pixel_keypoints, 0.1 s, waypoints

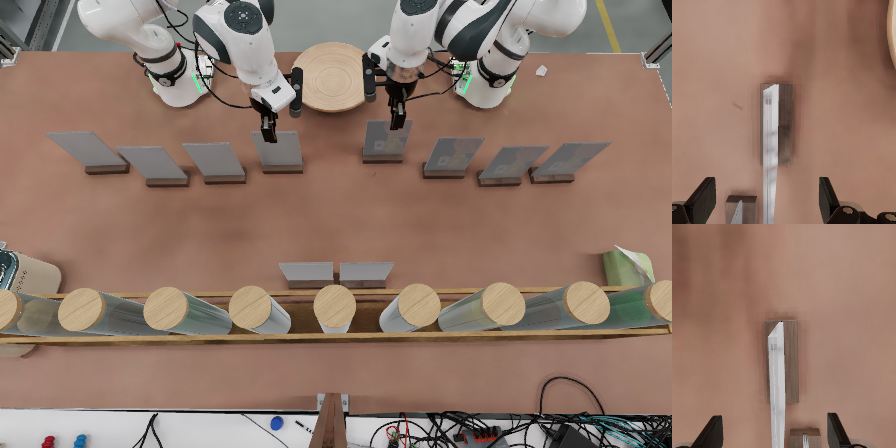R -170 -258 991, 0 35 94, 1 94 -35, 75. L 157 -295 1001, 0 34 94, -2 -94 34, 76. Camera 1046, 0 -35 -94

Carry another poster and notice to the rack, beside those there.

R432330534441349531439395530 L561310538553334532555372535
